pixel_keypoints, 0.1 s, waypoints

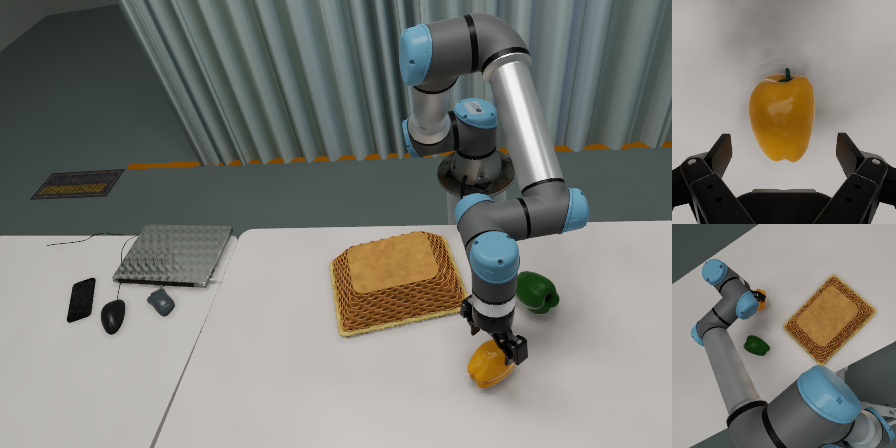R 320 253 1005, 21 69 70, 54 51 -66, 89. Camera 1039, -20 -69 -70

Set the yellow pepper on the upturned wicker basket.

R656641509636662508675717509
